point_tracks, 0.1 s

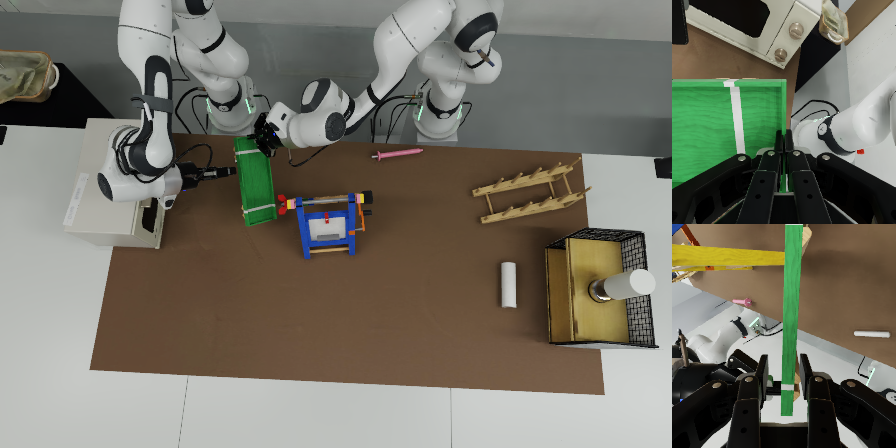R -307 -152 1294, 68 -18 71, -73 -4 69, 32. L -250 -260 1344, -74 -6 67, -10 -97 -20, 5. Camera 1449, 0 -27 -96
0: (190.8, 175.4, 1.209)
1: (234.1, 170.8, 1.276)
2: (223.8, 171.4, 1.312)
10: (278.6, 133.8, 1.264)
11: (251.5, 132.6, 1.341)
12: (252.7, 140.9, 1.346)

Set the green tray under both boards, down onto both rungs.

0: (187.8, 177.5, 1.207)
1: (230.8, 171.4, 1.276)
2: (220.2, 171.8, 1.311)
10: (277.9, 133.6, 1.264)
11: (251.0, 133.1, 1.342)
12: (251.9, 139.9, 1.346)
